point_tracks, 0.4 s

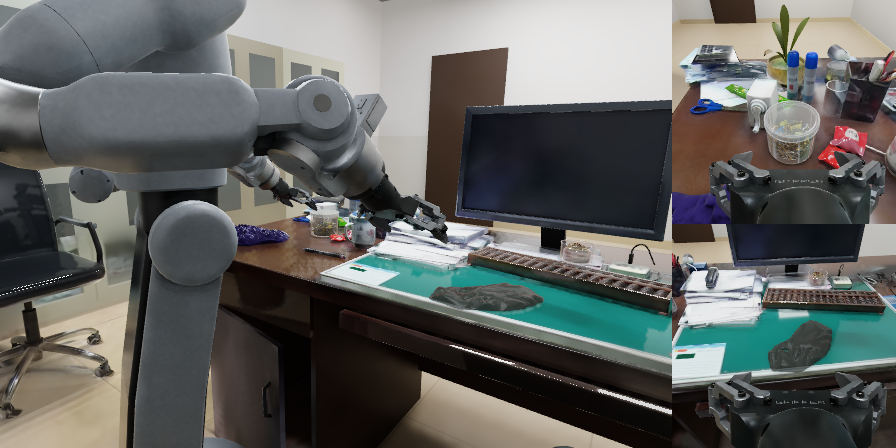R 131 19 661, 55 45 71, 73 15 -66, 102. L -98 -51 1310, 50 43 75, 79 13 -60, 102. Camera 313, 0 -98 -21
0: (382.7, 199.0, 0.577)
1: (386.7, 229.8, 0.702)
2: (452.4, 242.9, 0.621)
10: (282.5, 189.5, 1.220)
11: (319.7, 210.2, 1.273)
12: (291.3, 206.1, 1.347)

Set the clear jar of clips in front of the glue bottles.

10: (287.4, 191.6, 1.224)
11: (323.8, 211.8, 1.283)
12: (294.1, 207.8, 1.351)
